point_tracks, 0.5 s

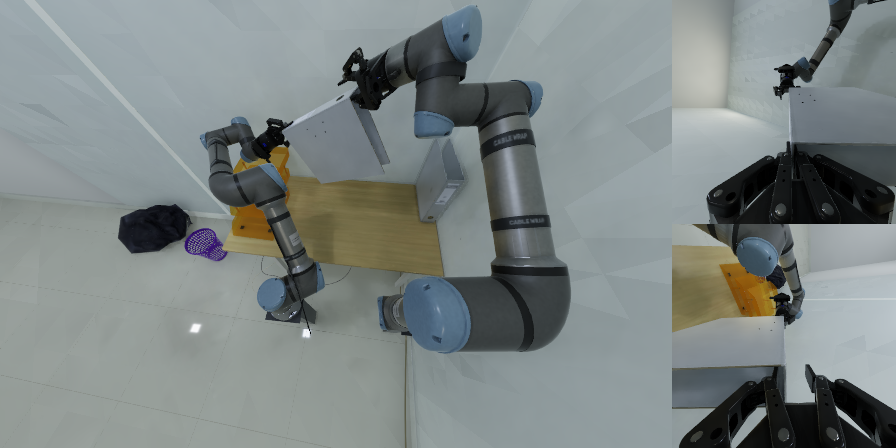R 29 -390 558, -62 -22 75, -51 -62 -60, 45. L -180 -399 764, 81 -21 -55, 55 61 57, 4. Camera 963, -4 -52 -86
0: (378.1, 76.0, 0.467)
1: (351.0, 102.1, 0.577)
2: (340.4, 79.1, 0.538)
10: (272.3, 138.3, 0.830)
11: (293.1, 127.4, 0.771)
12: (289.0, 121.9, 0.757)

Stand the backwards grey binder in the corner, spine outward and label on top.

0: (428.1, 61.0, 0.368)
1: (394.9, 86.0, 0.485)
2: (386.1, 54.4, 0.443)
10: (279.8, 131.4, 0.796)
11: (305.2, 127.5, 0.754)
12: (302.9, 122.5, 0.740)
